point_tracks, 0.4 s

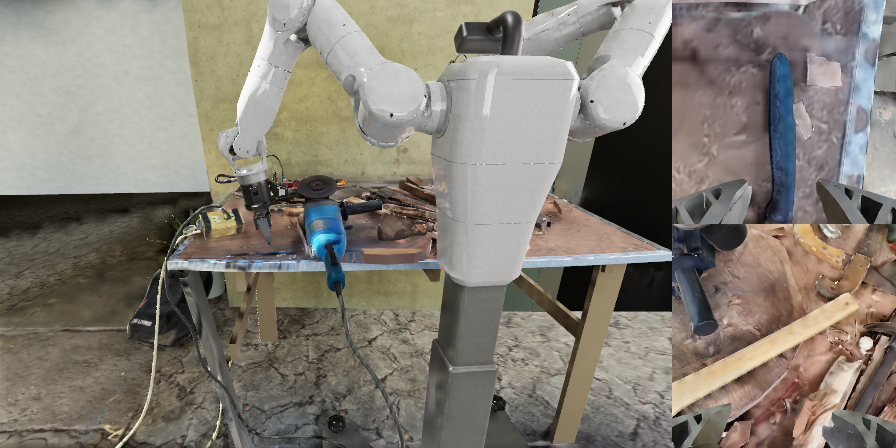R 294 -279 1081, -61 70 39, 11 -41 91, 49. L -180 39 959, 17 92 36, 19 32 -93, 30. Camera 402, 0 -94 -33
0: (464.7, 96.8, 1.035)
1: (436.3, 132.4, 1.050)
2: (433.2, 128.4, 1.112)
10: (256.6, 195.8, 0.917)
11: (268.0, 242.4, 0.936)
12: (267.6, 235.5, 0.982)

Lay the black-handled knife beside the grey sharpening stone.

0: (464.7, 96.8, 1.034)
1: (436.3, 132.5, 1.049)
2: (433.2, 128.4, 1.113)
10: (256.8, 198.7, 0.920)
11: (268.2, 245.0, 0.940)
12: (267.8, 238.1, 0.986)
